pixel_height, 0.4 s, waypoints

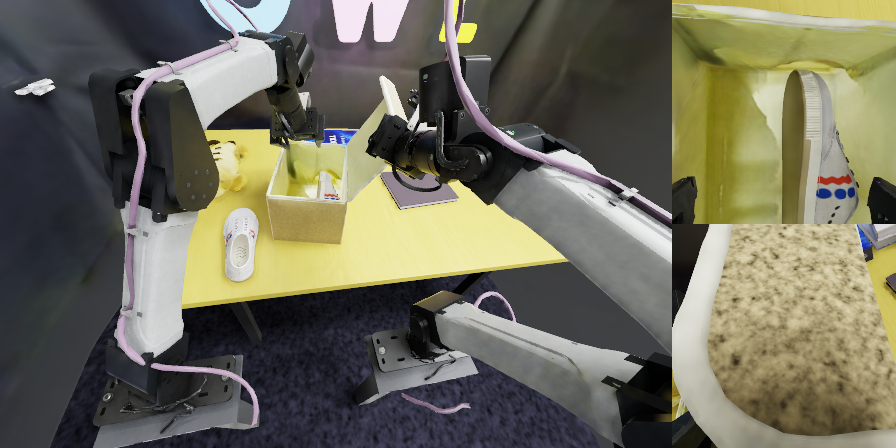R 116 238 418, -21 47 86, 90 44 -2, 55. L -57 329 559, 18 88 44, 98 -18 -3, 76. Camera 549, 6 75 66, 100 -8 0

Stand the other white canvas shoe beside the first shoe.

R385147311500500500501 L316164157493505499501
